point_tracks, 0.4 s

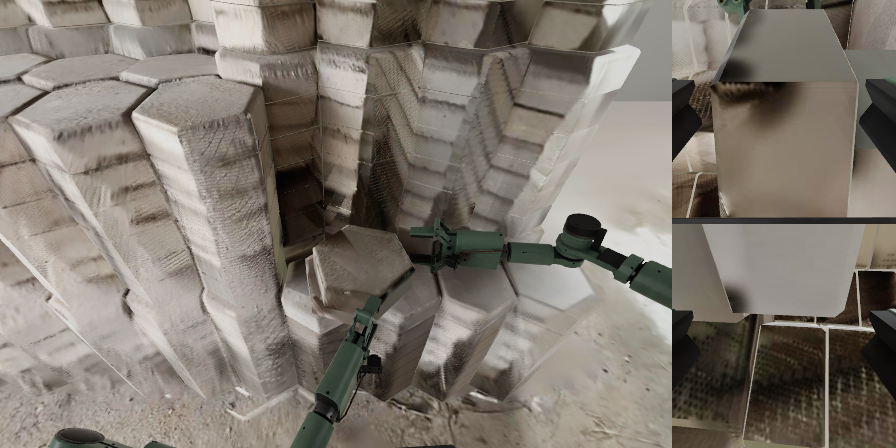R 176 51 763, -97 -5 24, -12 -76 -64, 75. L 75 172 628, 46 -60 66, 1 75 67, 73. Base. Head -4 42. Camera 1171, 0 -75 -66
0: (463.3, 249.1, 0.734)
1: (409.2, 259.3, 0.794)
2: (410.2, 230.7, 0.732)
10: (347.7, 366.1, 0.549)
11: (372.6, 324.5, 0.659)
12: (376.0, 297.7, 0.597)
base: (0.000, 0.000, 0.000)
head: (-0.070, 0.733)

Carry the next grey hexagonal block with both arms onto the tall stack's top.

0: (463.3, 249.0, 0.734)
1: (409.2, 259.2, 0.793)
2: (410.3, 230.6, 0.732)
10: (346.2, 369.5, 0.544)
11: (371.6, 327.4, 0.655)
12: (374.7, 299.9, 0.592)
base: (0.000, 0.000, 0.001)
head: (-0.068, 0.731)
